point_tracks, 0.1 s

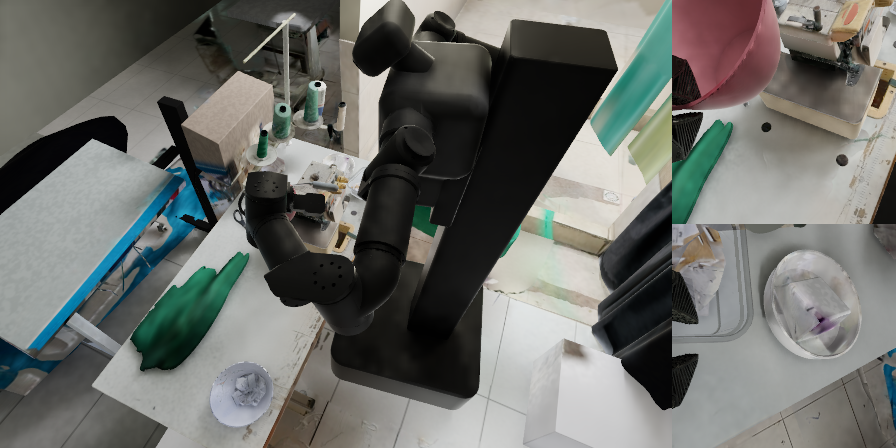R 166 -213 1590, -55 27 79, 64 -48 60, 25. L -179 -2 1064, -14 25 96, -1 97 -25, 4. Camera 1197, 0 -60 -80
0: (396.1, 160.4, 1.494)
1: (373.3, 174.3, 1.576)
2: (379.6, 169.8, 1.603)
10: (269.7, 211.1, 0.949)
11: (270.3, 227.6, 1.061)
12: (270.8, 219.2, 1.067)

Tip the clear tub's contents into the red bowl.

0: (393.8, 161.5, 1.503)
1: (371.2, 175.2, 1.585)
2: (377.5, 170.9, 1.612)
10: (271.2, 212.1, 0.947)
11: (270.7, 227.2, 1.060)
12: (271.1, 220.2, 1.064)
